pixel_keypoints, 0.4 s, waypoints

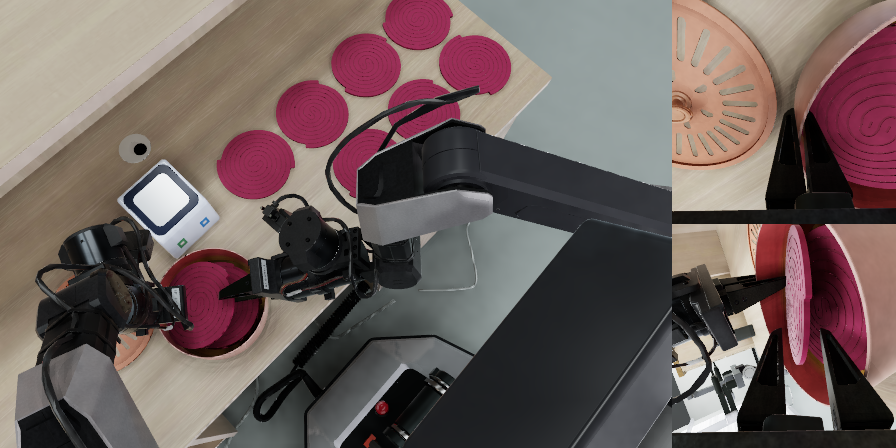R -142 97 800, -88 27 40, 46 21 86, 26. L -253 124 826, 0 17 99, 99 -13 2, 2. Camera 856, 0 -31 -95

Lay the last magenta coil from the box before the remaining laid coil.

R456576495376605502391610490 L298626505332628504320631504
